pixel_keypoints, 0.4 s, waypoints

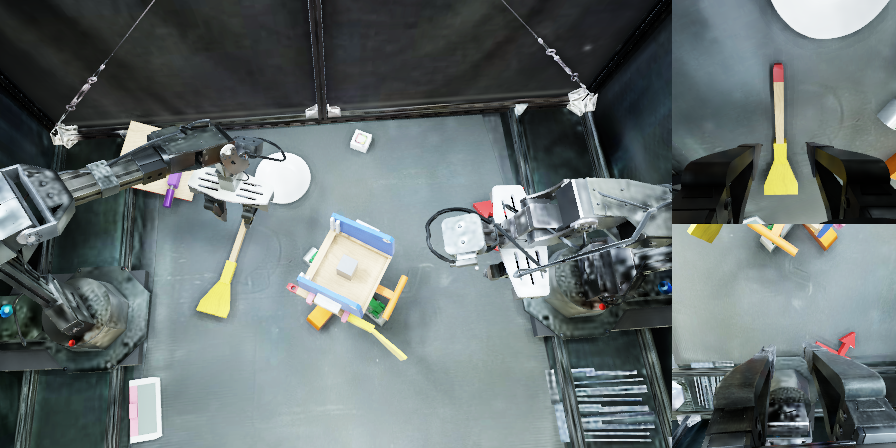R 226 56 717, -19 35 92, -9 -93 34, 24. L -196 -6 946, -4 53 84, 97 24 -11, 40. Camera 981, -1 -32 -95

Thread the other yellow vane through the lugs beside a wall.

R690520509648580509642533509 L392449526416509523385497522
